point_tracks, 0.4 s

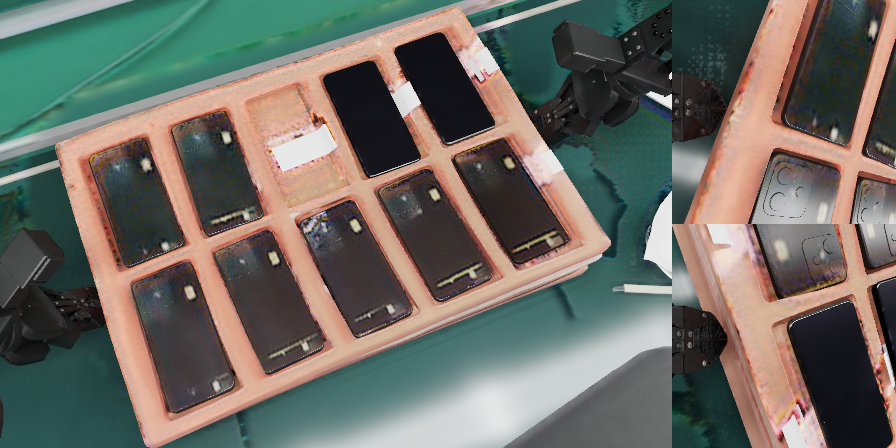R 262 -124 905, -49 35 80, -5 -93 37, 0. L -284 100 827, 41 -5 91, 69 67 -28, 0. Camera 839, 0 -38 -93
0: (596.2, 89.9, 0.808)
1: (527.4, 140.7, 0.901)
2: (525.1, 128.0, 0.908)
10: (31.5, 320.3, 0.718)
11: (115.6, 308.7, 0.824)
12: (106.2, 297.6, 0.830)

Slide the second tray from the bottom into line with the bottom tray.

0: (599.1, 90.5, 0.811)
1: (528.5, 141.4, 0.901)
2: (526.1, 128.8, 0.909)
10: (50.7, 298.9, 0.727)
11: (134.7, 290.1, 0.831)
12: (125.9, 278.6, 0.836)
